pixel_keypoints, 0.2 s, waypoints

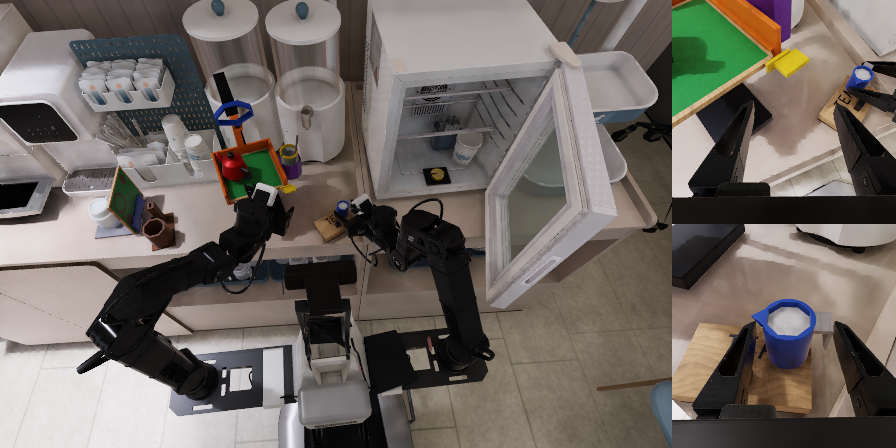R 27 -44 1033, -61 -51 61, 77 -55 31, 59. L -139 -45 871, 27 -52 81, 94 32 -12, 60. Camera 917, -2 -52 -86

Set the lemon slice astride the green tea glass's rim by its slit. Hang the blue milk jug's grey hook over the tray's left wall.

R543515475503494476527470479 L433520535469489528443474530
